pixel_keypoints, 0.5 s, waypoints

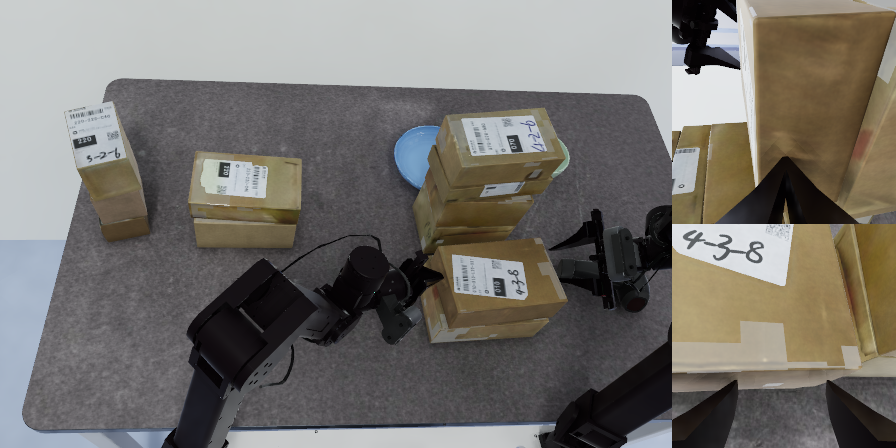R 402 73 950, -76 17 63, -1 -97 24, 53. L 176 91 915, 88 -13 47, -31 60 74, 0. Camera 911, 11 -54 -84

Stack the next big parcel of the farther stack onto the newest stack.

R808551496735592485730536489 L533608487586589492592581492
